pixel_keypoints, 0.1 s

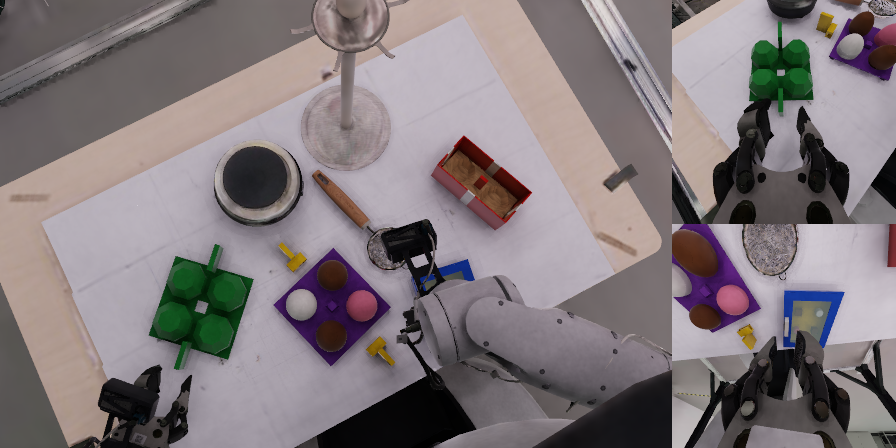R 137 119 932, -4 7 100, 95 -32 6, 24. L -236 226 941, 26 -70 67, 95 29 -6, 33. Camera 1024, 0 -18 -98

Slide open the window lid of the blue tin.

R616638497585636498612623498 L301846500357741500321722500
